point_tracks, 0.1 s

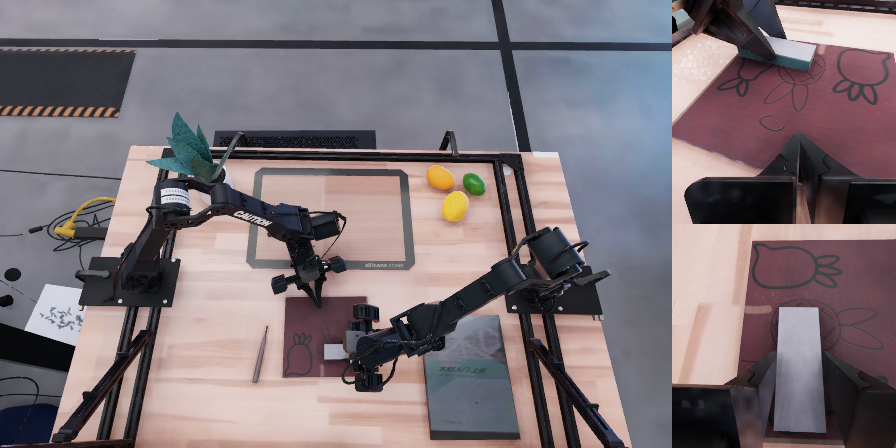R 24 285 942, -63 34 70, -1 -90 43, 33. L -43 187 1001, 29 94 16, -94 31 -12, 0. Camera 1001, 1 -43 -90
0: (384.6, 343.6, 0.858)
1: (347.0, 363.6, 0.931)
2: (346.5, 339.2, 0.954)
10: (302.7, 255.9, 0.981)
11: (313.9, 304.2, 1.000)
12: (321.8, 301.4, 1.002)

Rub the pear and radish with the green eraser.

0: (383.7, 343.8, 0.858)
1: (346.2, 356.1, 0.938)
2: (346.0, 346.9, 0.947)
10: (301.9, 256.5, 0.986)
11: (312.8, 304.6, 1.006)
12: (320.8, 301.8, 1.008)
